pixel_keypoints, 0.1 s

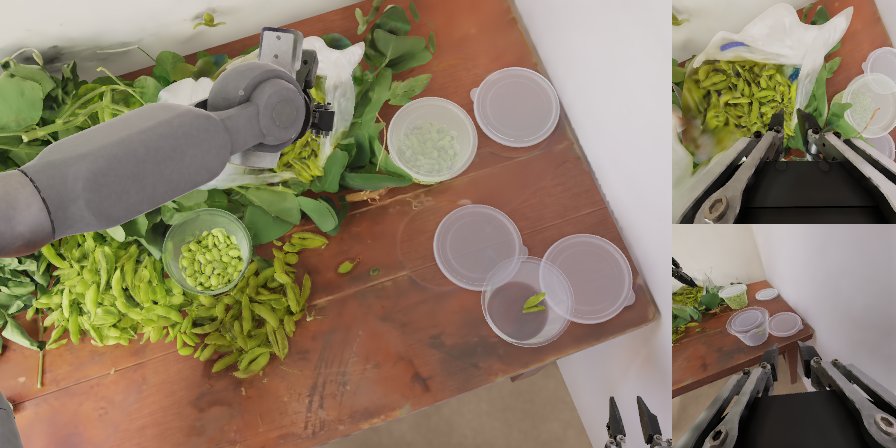R 343 213 1156, -2 -69 73, 100 -2 1, 30. L -31 -137 1277, 16 -8 98, 98 14 -15, 19. Camera 1284, 0 -29 -96

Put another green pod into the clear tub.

R814883500769770500807769500 L453333508487340507456335507
